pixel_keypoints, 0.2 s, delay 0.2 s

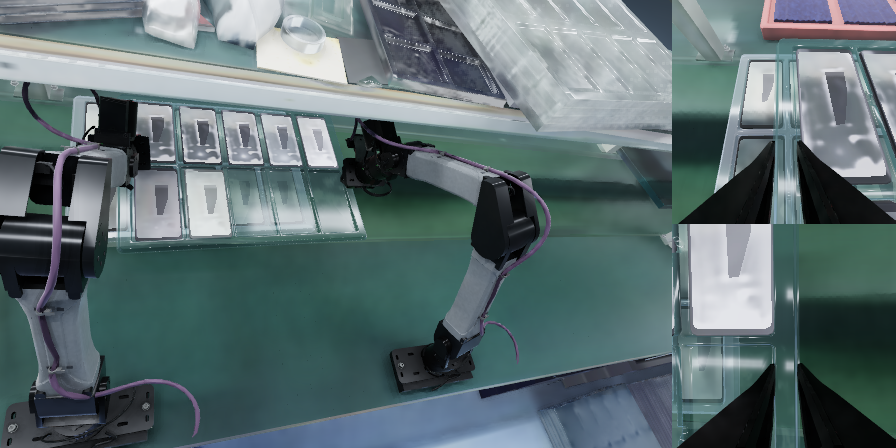R 31 -114 1022, -43 8 90, 90 -3 43, 21. L -441 -157 837, -39 -27 88, 92 -4 39, 21. Camera 825, 33 -51 -79

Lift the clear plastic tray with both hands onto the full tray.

R508399496485416503492416493 L249376509265370504254369514
